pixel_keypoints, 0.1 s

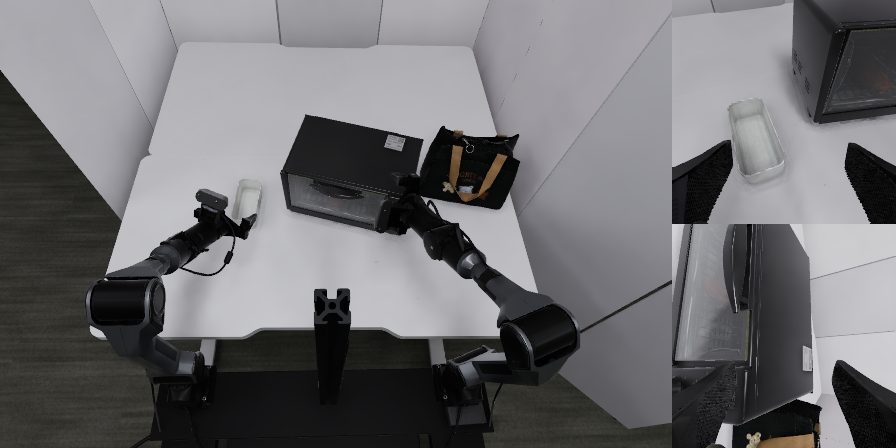R 134 -78 972, -35 -51 79, 15 -86 -49, 76. L -252 -32 1048, 35 -39 85, 90 38 -20, 87. Camera 1045, 2 -52 -85

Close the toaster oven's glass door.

done
